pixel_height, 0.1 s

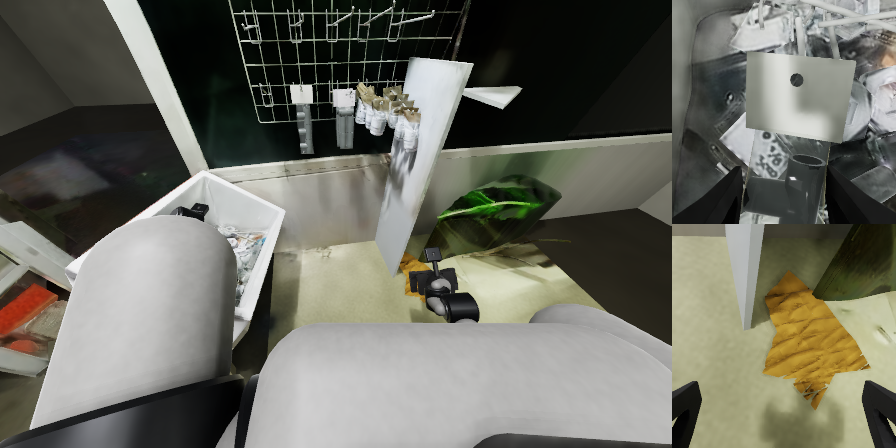R 311 605 356, 14 66 73, 98 -20 -1, 89. L -486 564 467, -22 88 42, 97 24 0, 43. Base. Camera 918, 0 71 70, 100 0 0

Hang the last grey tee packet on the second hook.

R427274313500500500499 L202239368501500499496 B500500500
